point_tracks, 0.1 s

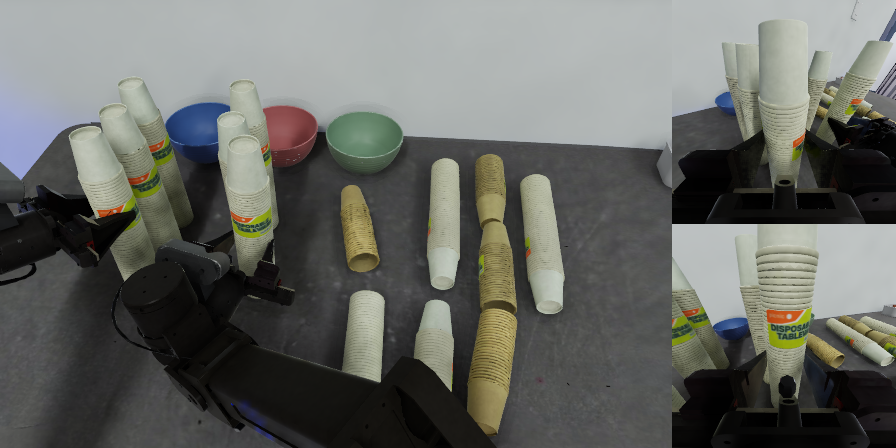R -113 24 630, 27 -60 75, 96 25 -15, 49. L -286 -18 608, 64 -35 69, 76 41 -50, 49. Camera 607, 0 -68 -73
0: (209.5, 307.4, 0.539)
1: (228.0, 235.4, 0.635)
2: (276.1, 248.6, 0.625)
10: (12.6, 244.8, 0.526)
11: (129.9, 220.7, 0.591)
12: (102.1, 199.7, 0.625)

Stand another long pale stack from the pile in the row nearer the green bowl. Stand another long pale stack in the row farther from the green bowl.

0: (203.0, 311.7, 0.551)
1: (221.0, 241.6, 0.646)
2: (261.1, 249.5, 0.638)
10: (13.1, 247.3, 0.540)
11: (125.2, 219.2, 0.603)
12: (102.7, 199.3, 0.631)
